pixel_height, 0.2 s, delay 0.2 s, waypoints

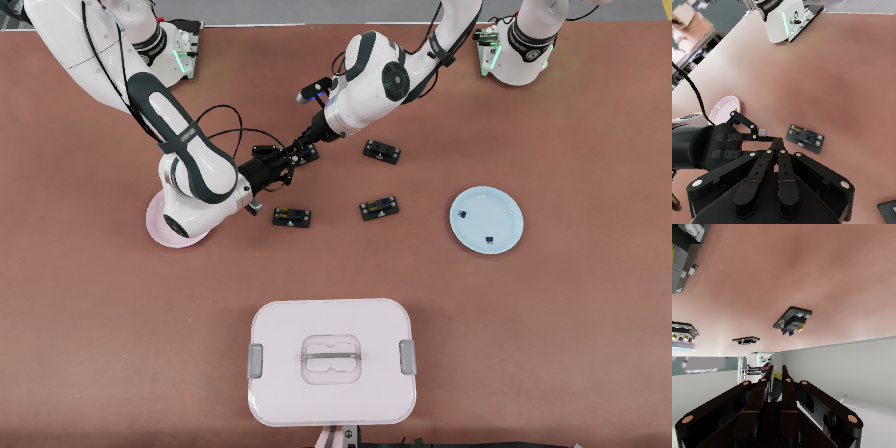R -130 925 535, 62 38 69, -73 -4 68, 16. L -114 906 547, -60 79 12, 62 37 69, 3. Camera 1034, -2 94 35, 100 2 0

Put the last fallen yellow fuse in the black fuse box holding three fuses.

R292153107500499500514 L299143130501499500497
